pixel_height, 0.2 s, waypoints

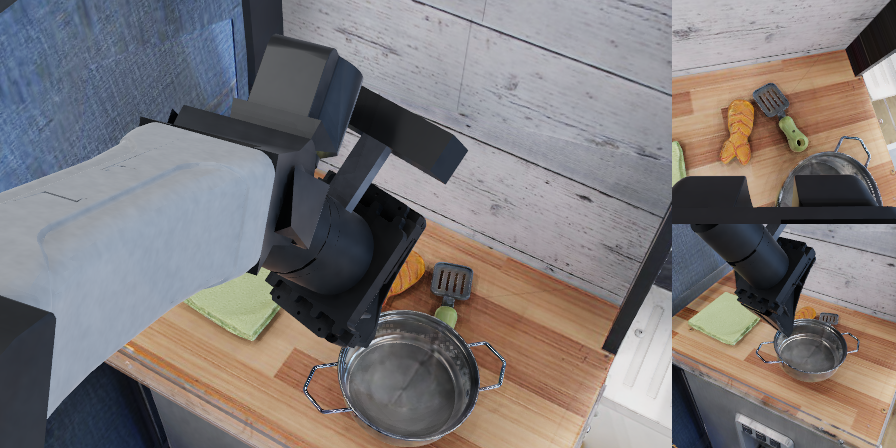R 17 544 315, 47 84 27, 69 -16 -71, 5. Camera 605, 0 79 61, 100 0 0

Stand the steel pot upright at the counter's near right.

R401370043503500498495
